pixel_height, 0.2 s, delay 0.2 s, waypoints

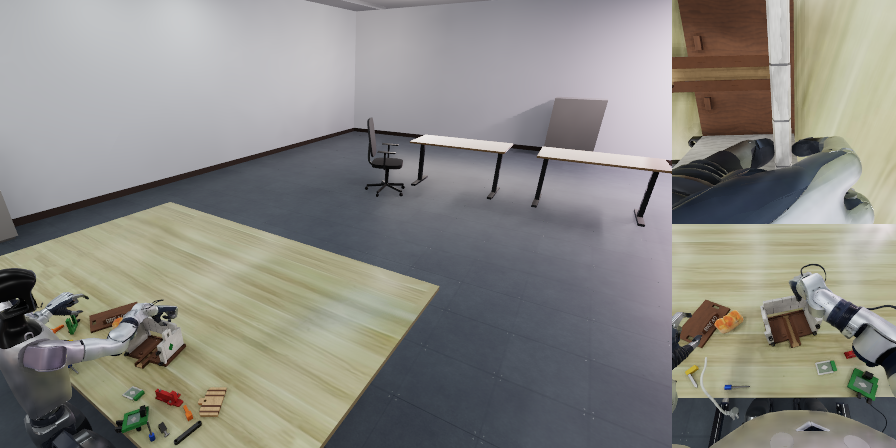R -702 990 1211, -1 100 1, 33 -1 94, 11, tips -6 82 131, -3 108 130, -11 81 86, -26 81 86, -39 85 77. L -1023 894 1207, 62 60 50, 22 -75 63, 44, tips -1 69 136, -1 127 135, 12 82 88, 27 82 88, 40 86 79. Camera 1109, 0 41 91, 100 0 0

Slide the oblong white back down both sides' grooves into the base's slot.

R169329089500500500493t500500500i500500500 L083305216500501500501t500500500i500500500r500500500
